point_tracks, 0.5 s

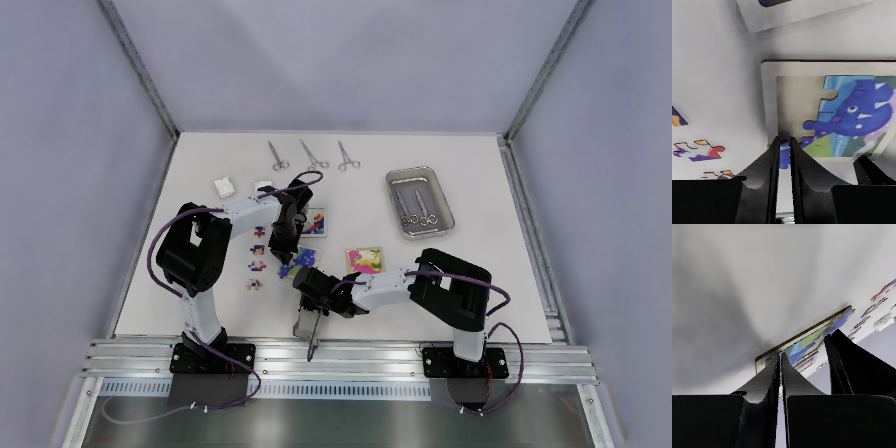R -77 153 992, -48 11 87, -84 -33 -42, 0. L -138 98 1020, 1 47 88, 97 20 -12, 7. Camera 942, 0 -52 -86
0: (328.2, 281.7, 0.887)
1: (310.9, 281.5, 0.996)
2: (304.5, 279.5, 0.988)
10: (280.2, 240.8, 0.914)
11: (291.1, 260.2, 1.018)
12: (281.9, 258.2, 1.021)

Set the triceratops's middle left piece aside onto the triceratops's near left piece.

0: (328.5, 281.5, 0.889)
1: (311.7, 282.2, 0.998)
2: (305.2, 280.2, 0.990)
10: (279.8, 239.6, 0.908)
11: (293.8, 259.1, 1.012)
12: (279.4, 255.9, 1.017)
